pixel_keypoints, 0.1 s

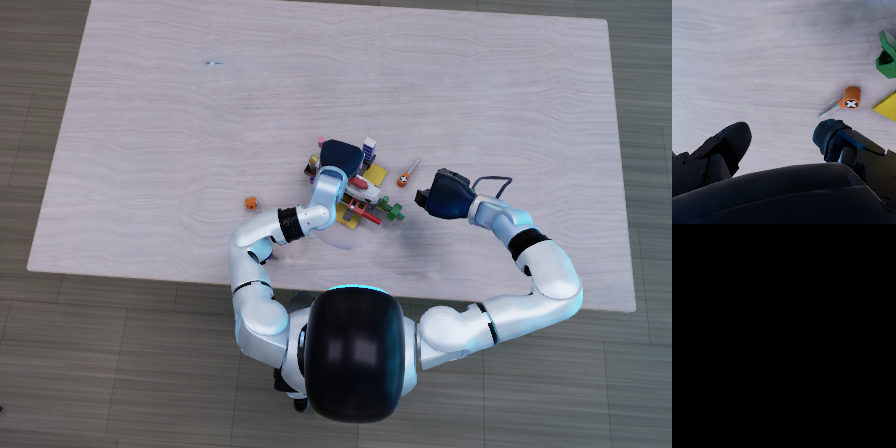R 238 -65 883, 25 -19 95, -97 -6 25, 49, tips -20 60 129, -19 118 127, -51 51 54. L 25 -97 890, 3 31 95, 49 -83 26, 26, tips 2 65 127, 3 98 131, 43 43 56. Camera 996, 0 -23 -97

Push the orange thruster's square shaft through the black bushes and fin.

R603456520615454523587448517t500500500i500499500m500500500 L488393492500421492488450488t500501500i500500500m500500500
